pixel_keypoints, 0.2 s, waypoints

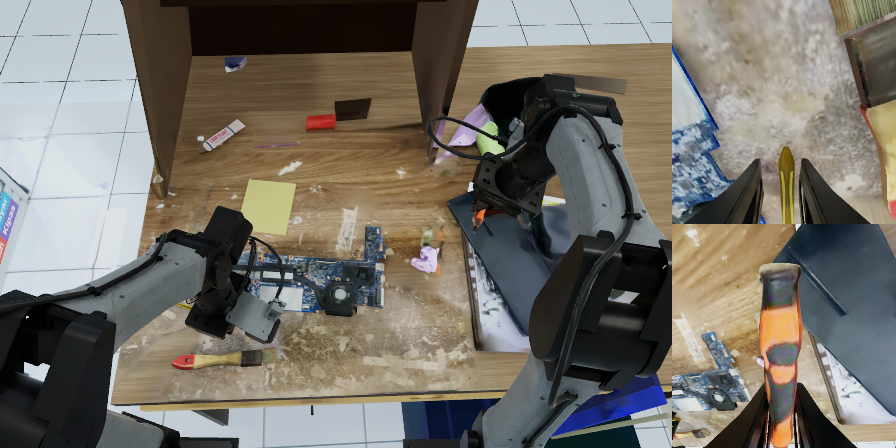R 237 -28 755, -22 37 90, 90 42 4, 18. L -183 159 792, -2 48 88, -34 82 -46, 27. Camera 787, 1 -48 -88

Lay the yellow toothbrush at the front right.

R716408463649450461660455468 L379605501387660501398627498
